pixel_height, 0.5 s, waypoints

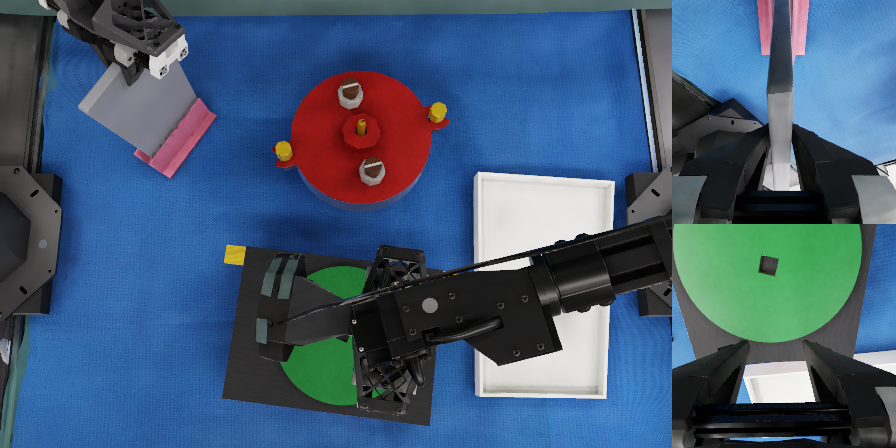R 41 644 23, -1 100 0, 14 0 99, 40. L -240 595 301, -16 96 -24, 83 0 -55, 13. Camera 792, -2 98 21, 100 2 0

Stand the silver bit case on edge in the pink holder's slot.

R386332148500500500499 L125069200500500500523
